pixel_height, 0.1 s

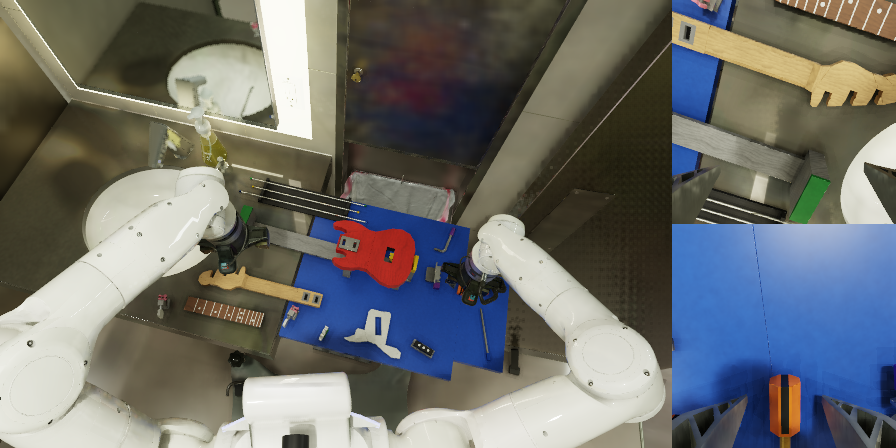R 341 1061 341, 0 100 0, -94 0 35, 38. L -201 881 381, 1 99 17, -100 3 -9, 85. Camera 1083, 1 90 44, 100 -1 0

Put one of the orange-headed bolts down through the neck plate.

R462289022500500500495 L240246202500500500501
